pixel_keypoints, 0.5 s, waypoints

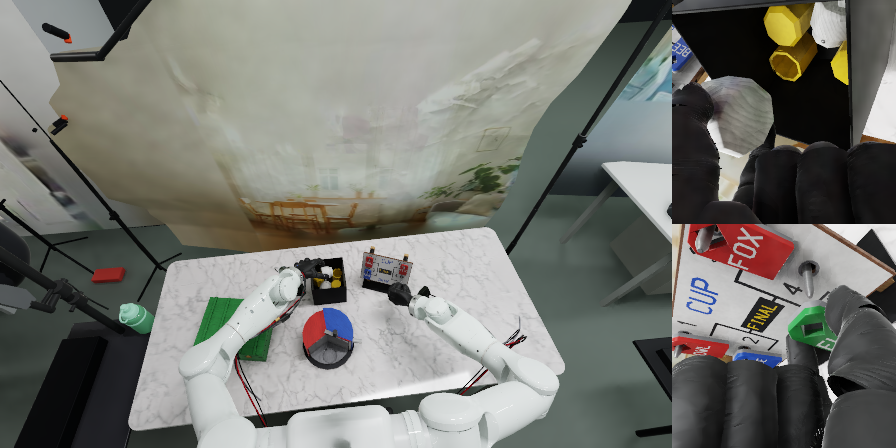R 255 250 1272, 23 -7 97, 95 22 -21, 26, tips 5 -117 200, 3 -157 198, -9 -122 125, 3 -126 100, 12 -120 79. L -48 197 1268, 84 32 45, -26 -48 83, 44, tips -30 111 221, -23 164 202, -22 124 120, -8 125 110, 5 126 101. Camera 1296, -3 -62 -78

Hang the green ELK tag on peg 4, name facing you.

R562606500560592499567594501i500500500 L462564510486569507490581517t500500500i500500500m500500500
